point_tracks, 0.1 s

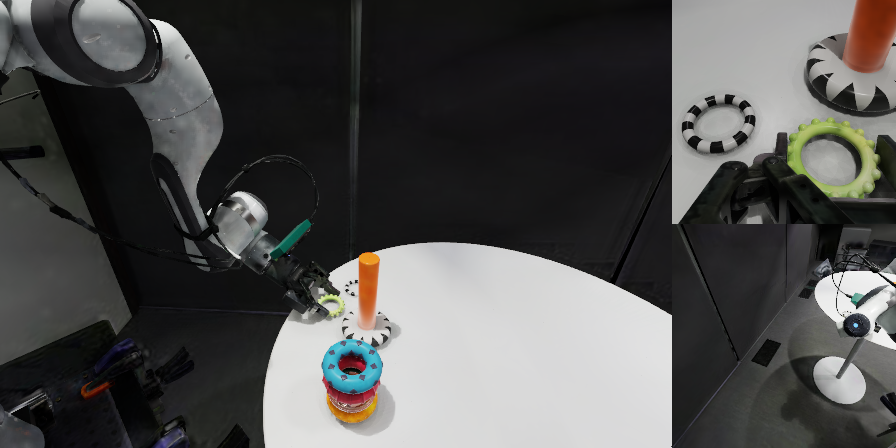R -11 184 765, 81 59 -3, -35 45 -82, 66. Camera 542, -1 -88 -47
0: (289.8, 272.9, 0.768)
1: (337.9, 291.9, 0.800)
2: (324.3, 316.0, 0.729)

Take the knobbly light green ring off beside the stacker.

0: (290.8, 273.8, 0.773)
1: (338.2, 293.6, 0.799)
2: (326.2, 314.7, 0.736)
